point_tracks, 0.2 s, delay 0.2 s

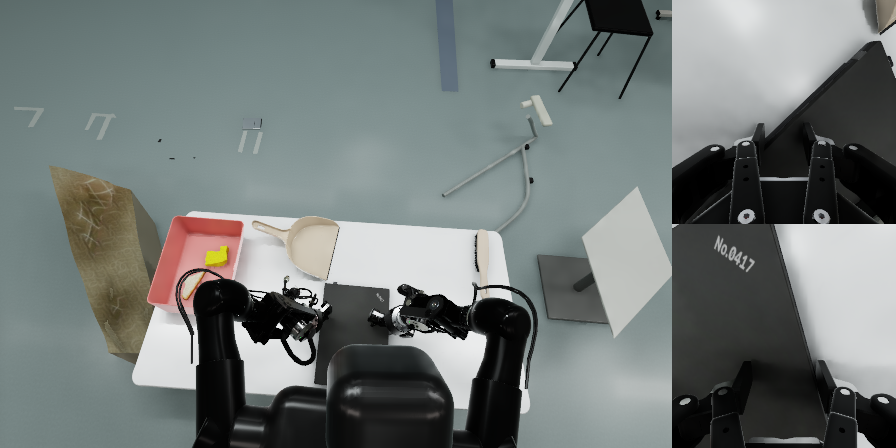R 141 318 1268, -27 37 89, 88 46 8, 58. L -46 302 1271, 22 24 94, 67 -75 4, 39. Camera 1278, 2 -49 -87
0: (397.4, 321.0, 1.162)
1: (370.6, 321.8, 1.265)
2: (392.6, 333.0, 1.271)
10: (310.1, 321.1, 1.158)
11: (327.4, 314.8, 1.272)
12: (314.7, 329.1, 1.270)

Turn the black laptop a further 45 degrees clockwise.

0: (393.6, 319.4, 1.149)
1: (365.7, 320.0, 1.250)
2: (387.3, 331.1, 1.259)
10: (314.5, 319.9, 1.145)
11: (333.4, 313.8, 1.257)
12: (320.8, 327.7, 1.257)
